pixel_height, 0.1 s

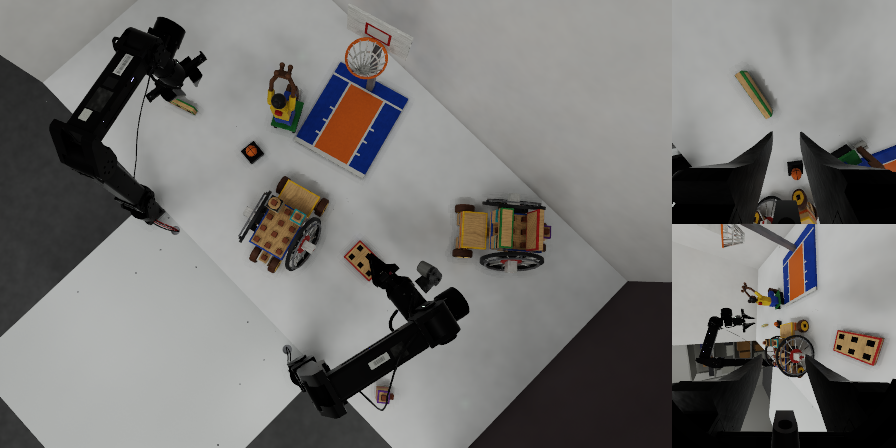R 91 1003 22, -51 49 71, 41 86 -29, 57. L -375 1118 468, 9 100 5, 81 -10 58, 33. Camera 1233, 0 99 11, 100 0 0

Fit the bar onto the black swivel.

R377263230500500500501 L169089097493455507499
